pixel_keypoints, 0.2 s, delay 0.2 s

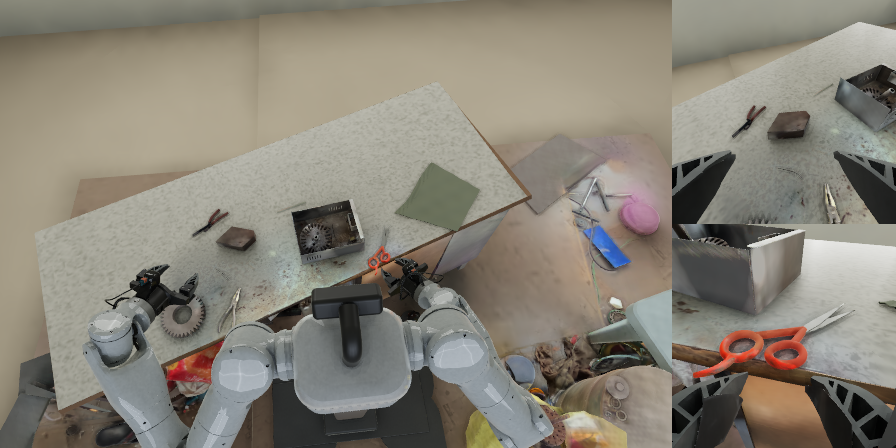R 177 139 1314, -51 -39 77, 80 -54 25, 51. L -406 127 1063, 23 -44 87, 96 27 -12, 79. Camera 1235, -2 -47 -88

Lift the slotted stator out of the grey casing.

R581575458543558446556536444
